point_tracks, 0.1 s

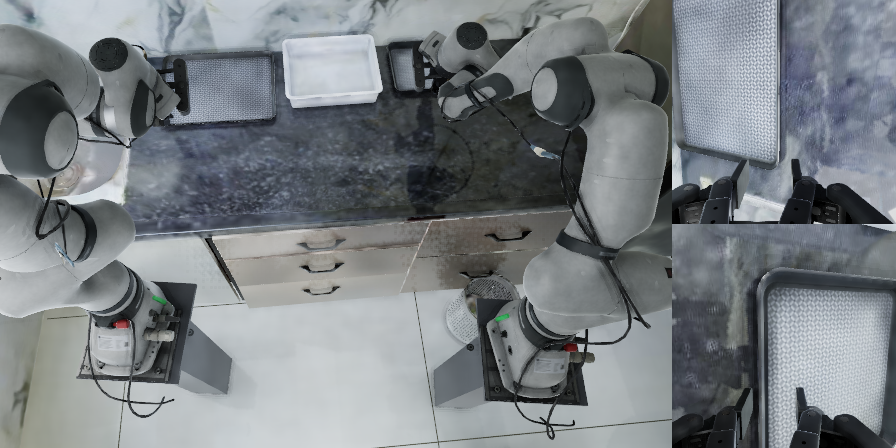R 291 -426 1415, -6 1 100, -8 -100 0, 40. L -432 -298 1198, -5 3 100, 8 100 -3, 40. Camera 1125, 1 -43 -90
0: (443.4, 69.9, 1.295)
1: (432.8, 93.1, 1.415)
2: (431.2, 73.4, 1.415)
10: (151.3, 93.3, 1.078)
11: (168.2, 119.5, 1.197)
12: (166.6, 96.1, 1.199)

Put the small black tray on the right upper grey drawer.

0: (454.2, 61.5, 1.211)
1: (442.4, 88.0, 1.330)
2: (440.5, 67.1, 1.332)
10: (151.3, 93.3, 1.078)
11: (168.2, 119.5, 1.197)
12: (166.6, 96.2, 1.199)
